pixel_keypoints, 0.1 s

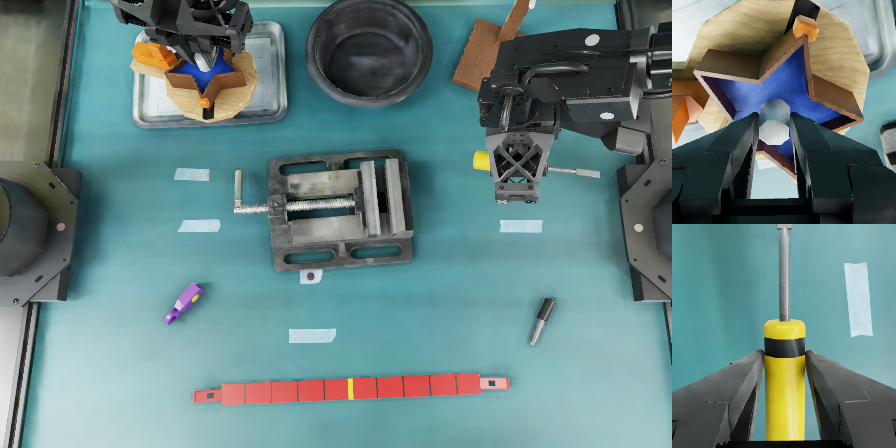R 233 -79 620, 36 28 89, -14 96 -25, 22. L -174 -217 634, -1 26 97, 96 27 -6, 18. Camera 674, -2 -23 -97

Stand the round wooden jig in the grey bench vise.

R695405407687436428693460436 L351150439388255451375244452
